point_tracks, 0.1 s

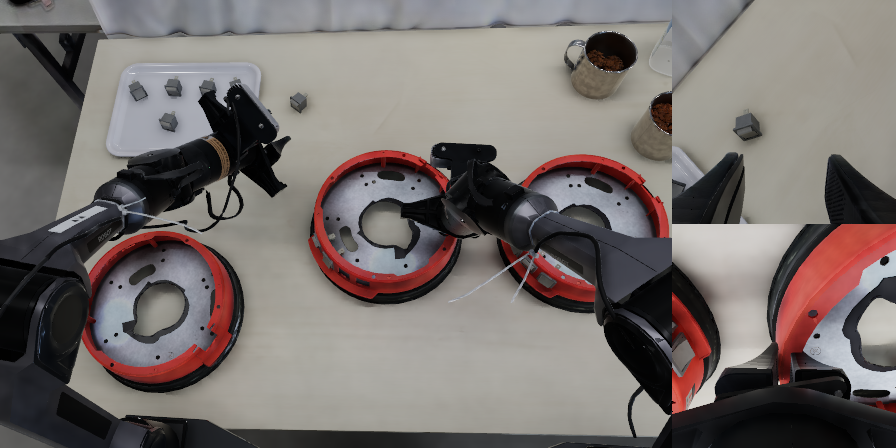R 177 -4 848, 9 12 99, -99 -8 10, 8. L -92 -136 834, 47 -39 79, 60 80 3, 42. Camera 853, -7 -38 -92
0: (466.6, 208.7, 0.729)
1: (465.7, 221.7, 0.846)
2: (446.4, 220.2, 0.849)
10: (219.8, 154.7, 0.740)
11: (285.2, 146.9, 0.835)
12: (259.3, 112.7, 0.833)

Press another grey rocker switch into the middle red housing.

0: (465.4, 215.6, 0.735)
1: (462.7, 229.2, 0.852)
2: (449.0, 228.4, 0.855)
10: (216.2, 137.1, 0.747)
11: (276.0, 126.4, 0.847)
12: (246.9, 93.8, 0.841)
